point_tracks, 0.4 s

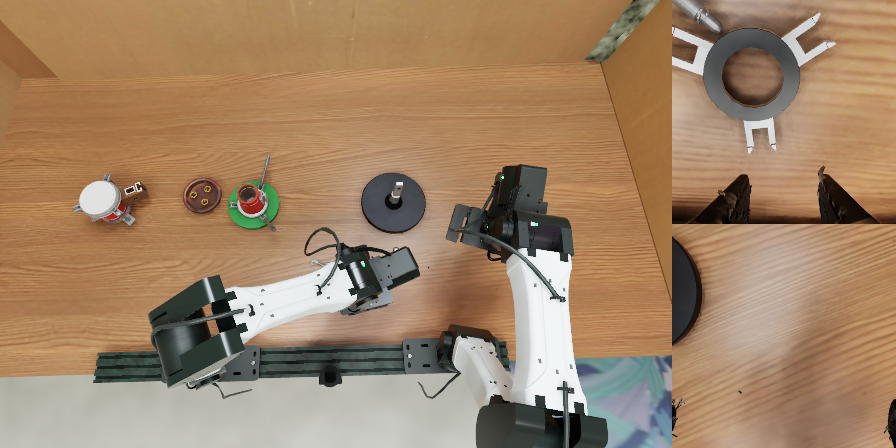R 283 18 764, 10 2 99, 95 29 -10, 96. L 63 155 829, 13 30 94, 96 -26 -5, 35. Camera 907, -1 -32 -95
0: (502.6, 233.8, 0.644)
1: (453.2, 224.5, 0.769)
2: (512.8, 242.1, 0.758)
10: (361.8, 289.3, 0.716)
11: (378.7, 294.6, 0.828)
12: (353.1, 301.2, 0.831)

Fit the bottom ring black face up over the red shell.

0: (503.8, 232.9, 0.644)
1: (454.7, 223.9, 0.769)
2: (514.6, 241.4, 0.756)
10: (363.9, 291.3, 0.724)
11: (379.5, 293.3, 0.837)
12: (355.0, 301.4, 0.839)
